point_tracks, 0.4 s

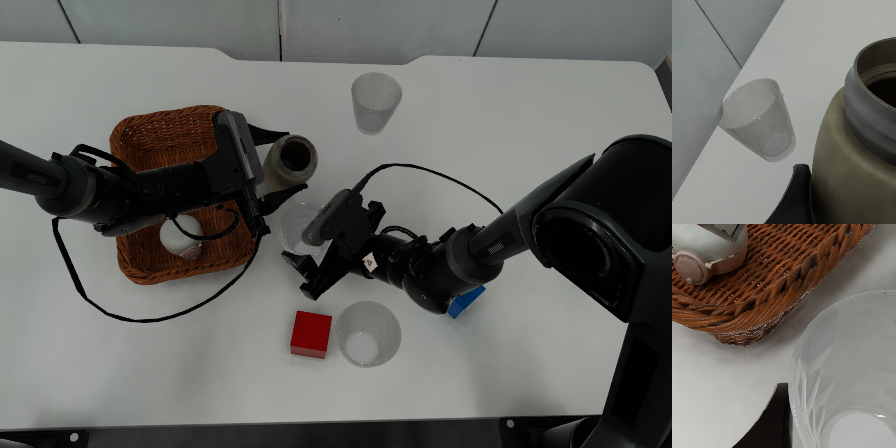R -38 18 709, -71 -19 68, 59 -69 42, 80. L -64 -82 666, 79 -27 55, 32 95 1, 66. Camera 701, 7 -46 -88
0: (372.8, 256.2, 0.627)
1: (287.4, 261.9, 0.688)
2: (329.9, 212.7, 0.730)
10: (204.5, 183.5, 0.600)
11: (298.4, 193.4, 0.666)
12: (278.0, 132.9, 0.665)

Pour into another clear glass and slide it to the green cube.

0: (370.7, 256.1, 0.627)
1: (294.3, 252.5, 0.696)
2: (319.1, 222.5, 0.720)
10: (209.5, 190.2, 0.597)
11: (293.8, 190.3, 0.673)
12: (290.6, 157.4, 0.662)
